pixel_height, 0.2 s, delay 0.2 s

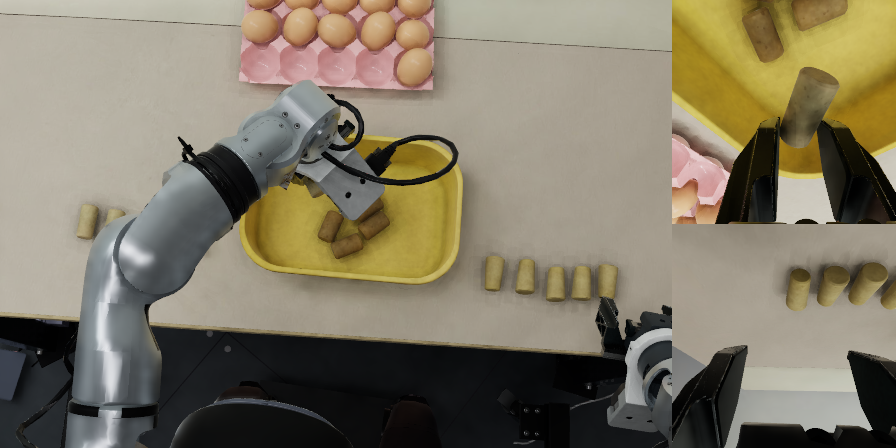R 313 811 118, 9 79 61, -99 0 15, 60. L -32 818 273, -3 100 5, -70 1 -71, 20. Camera 904, 0 97 25, 100 0 0

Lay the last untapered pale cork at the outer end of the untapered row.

R636308093500500500500 L308169088500501500489
